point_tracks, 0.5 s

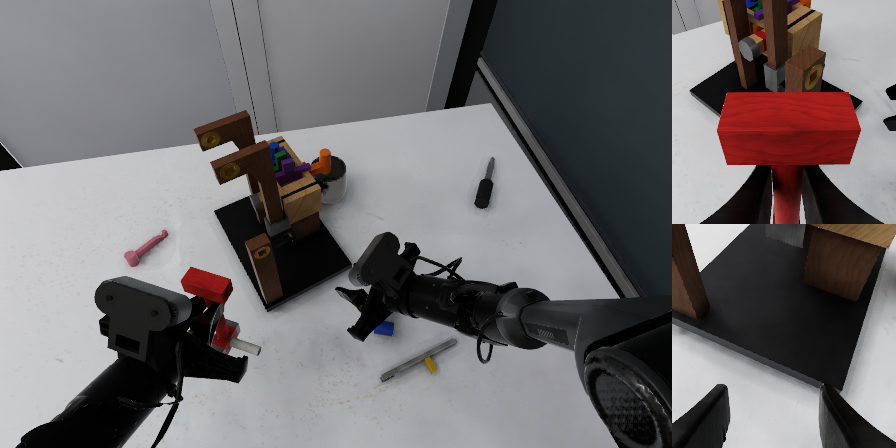R 26 88 639, -65 -6 76, 56 -71 42, 43. L -153 99 491, 27 -39 88, 95 26 -17, 16. Camera 646, 0 -58 -81
0: (413.3, 295.0, 0.548)
1: (341.5, 296.3, 0.626)
2: (363.5, 265.3, 0.653)
10: (139.6, 379.1, 0.385)
11: (222.0, 311.3, 0.488)
12: (195.3, 302.5, 0.494)

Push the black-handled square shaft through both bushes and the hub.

0: (441.4, 268.6, 0.575)
1: (376.7, 257.8, 0.668)
2: (405.0, 235.5, 0.687)
10: (108.1, 317.2, 0.385)
11: (204.3, 270.2, 0.485)
12: (191.3, 262.3, 0.490)
